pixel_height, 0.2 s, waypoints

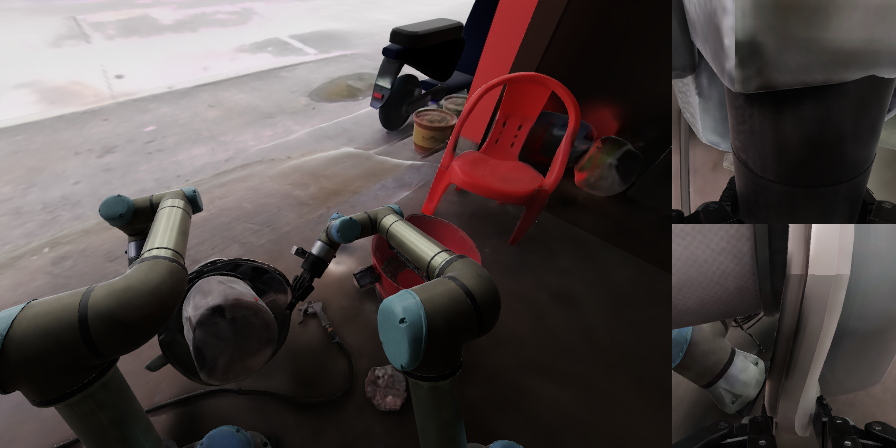R -135 810 436, -52 44 -73, -39 63 67, 29. L -487 730 345, 26 42 -87, 18 -90 -39, 73. Camera 989, 1 72 70, 100 -1 0

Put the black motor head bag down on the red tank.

R297298206510500504471 L154316288509500504460
